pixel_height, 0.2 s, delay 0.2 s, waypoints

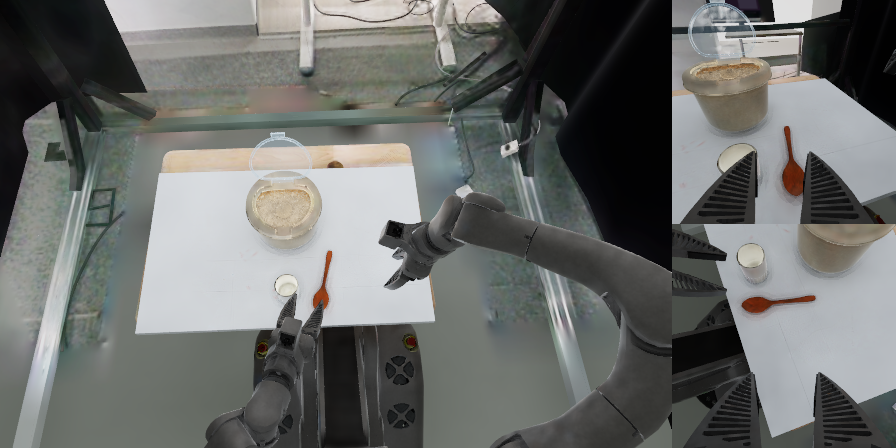R 151 1055 404, -24 97 8, 30 0 95, 71. L -57 1118 344, 21 50 84, 97 1 -24, 58. Camera 1240, 1 89 45, 100 -1 0

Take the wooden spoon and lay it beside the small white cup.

R393271185500500500501 L308303123500501499501
